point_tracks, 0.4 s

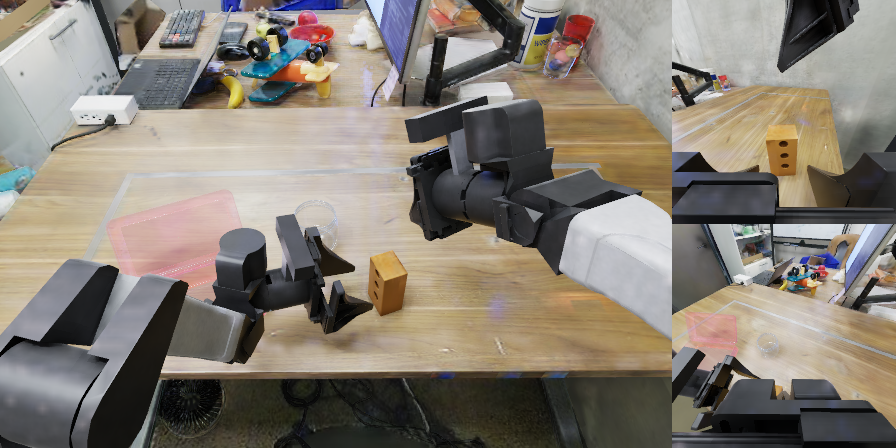R 110 -9 592, -40 -15 90, 88 -35 33, 0. L 32 101 677, 93 -16 32, 34 70 -63, 73. Camera 631, -1 -68 -73
0: (477.2, 232.9, 0.484)
1: (410.0, 220.3, 0.588)
2: (422.0, 215.3, 0.595)
10: (281.9, 305.5, 0.638)
11: (367.9, 313.0, 0.648)
12: (346.1, 266.0, 0.706)

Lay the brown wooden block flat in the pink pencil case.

10: (303.0, 302.4, 0.654)
11: (386.6, 308.8, 0.665)
12: (362.6, 264.2, 0.725)
